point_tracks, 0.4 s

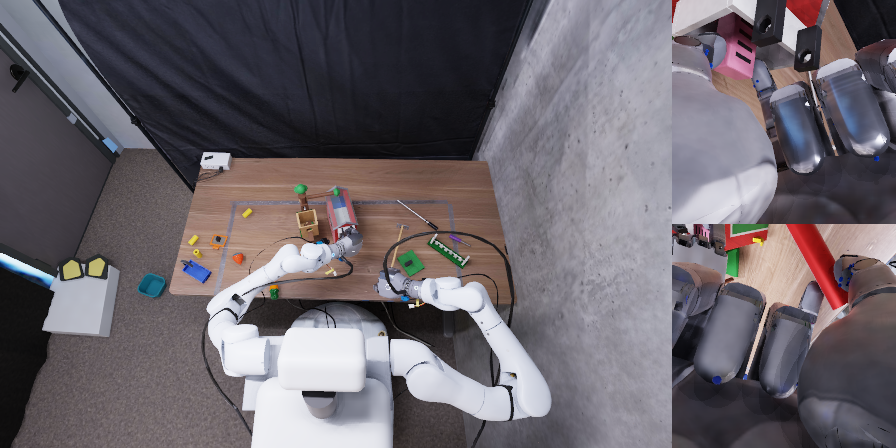R 184 217 1255, 13 -6 99, 94 33 -10, 13, tips -52 -151 231, -51 -173 232, -28 -145 135, -6 -146 132, 13 -153 122. L 46 49 1424, -14 -53 84, 97 -23 2, 20, tips -67 153 215, -69 184 218, -37 152 123, -16 154 122, 3 162 113. Camera 1455, -2 -46 -89
0: (388.2, 293.3, 1.137)
1: (383.2, 283.1, 1.257)
2: (392.1, 286.3, 1.254)
3: (-0.052, -0.151, 0.231)
4: (-0.051, -0.173, 0.232)
5: (-0.028, -0.145, 0.135)
6: (-0.006, -0.146, 0.132)
7: (0.013, -0.153, 0.122)
10: (352.8, 254.0, 1.324)
11: (352.2, 235.1, 1.425)
12: (342.5, 237.3, 1.424)
13: (-0.067, 0.153, 0.215)
14: (-0.069, 0.184, 0.218)
15: (-0.037, 0.152, 0.123)
16: (-0.016, 0.154, 0.122)
17: (0.003, 0.162, 0.113)

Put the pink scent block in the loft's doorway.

0: (388.2, 293.3, 1.136)
1: (384.2, 283.5, 1.257)
2: (391.1, 286.0, 1.254)
4: (-0.052, -0.173, 0.232)
10: (352.7, 254.2, 1.325)
11: (351.6, 235.4, 1.426)
12: (343.0, 237.5, 1.425)
16: (-0.016, 0.154, 0.121)
